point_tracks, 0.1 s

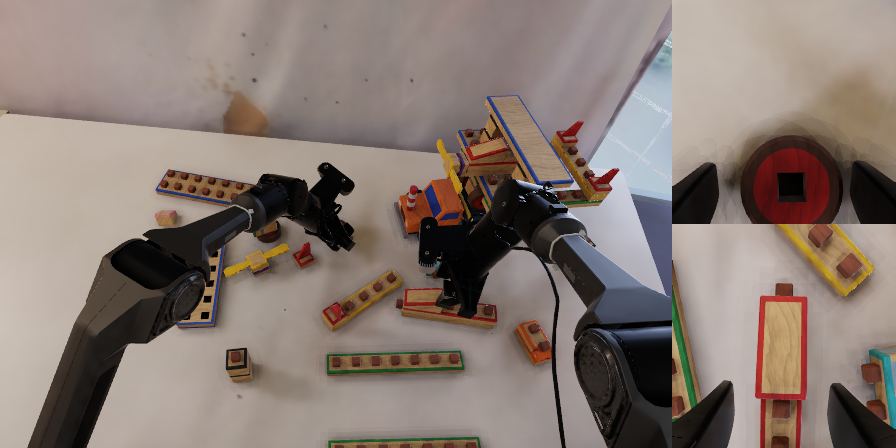R 176 103 730, -26 57 78, 15 -77 62, 49. L -5 8 894, 35 24 90, 68 60 -43, 73. Camera 733, 0 -61 -79
0: (481.5, 248.1, 0.637)
1: (443.8, 305.7, 0.709)
2: (444.0, 269.6, 0.751)
10: (309.2, 211.7, 0.785)
11: (349.8, 242.1, 0.874)
12: (318.4, 214.1, 0.913)

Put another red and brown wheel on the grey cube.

0: (481.5, 248.1, 0.637)
1: (443.9, 306.0, 0.709)
2: (444.0, 269.4, 0.752)
10: (310.2, 211.9, 0.784)
11: (351.4, 242.2, 0.872)
12: (319.4, 214.4, 0.912)
